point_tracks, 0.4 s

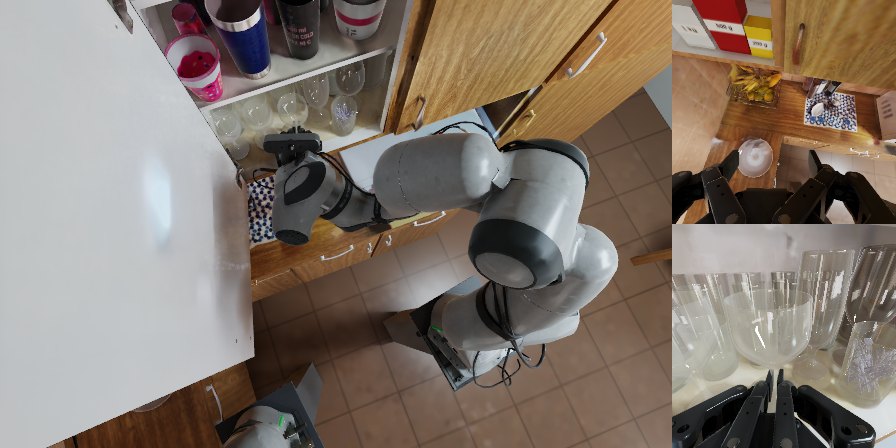R -101 -249 983, -3 -80 60, 100 -3 1, 10. L -547 268 696, -22 -20 95, 87 -49 10, 89. Camera 1497, 0 -25 -97
0: (295.2, 159.5, 0.911)
1: (291.0, 127.2, 0.983)
2: (302.5, 126.9, 0.983)
10: (-6.0, 416.2, 0.582)
11: (63.5, 355.6, 0.701)
12: (6.9, 387.3, 0.690)

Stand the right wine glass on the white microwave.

0: (294.6, 169.6, 0.892)
1: (292.2, 135.8, 0.964)
2: (300.2, 135.6, 0.965)
